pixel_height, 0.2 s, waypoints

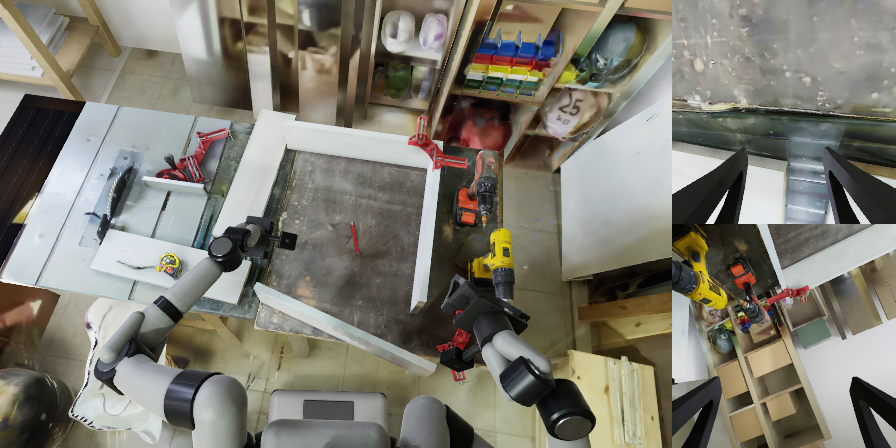R 263 750 226, 4 61 79, -86 -38 34, 89. L -173 1093 465, 18 96 20, -17 24 -96, 52. Camera 1172, 1 90 43, 100 -2 0

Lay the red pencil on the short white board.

L274241076501514506494
